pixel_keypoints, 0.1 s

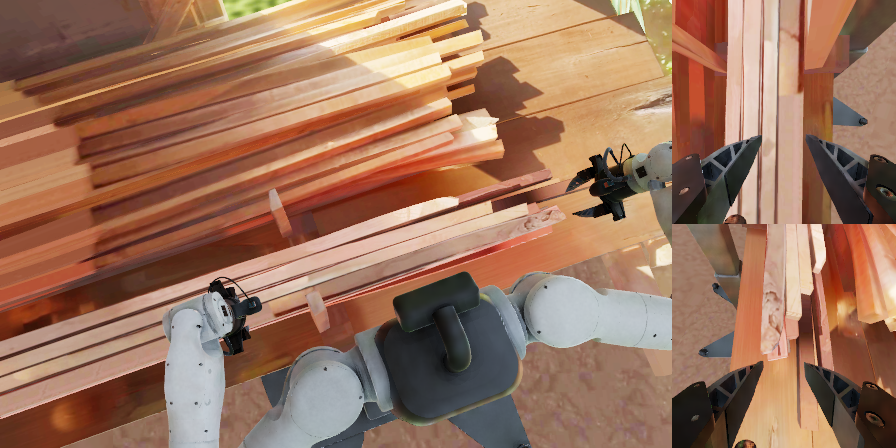R 543 -54 1407, -47 30 83, -31 -94 16, 49. L -204 192 1314, 15 11 98, 34 93 -16, 53. Camera 1514, 0 -25 -97

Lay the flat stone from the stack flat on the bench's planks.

R786437495746488496734441496 L383639495407660496396607496
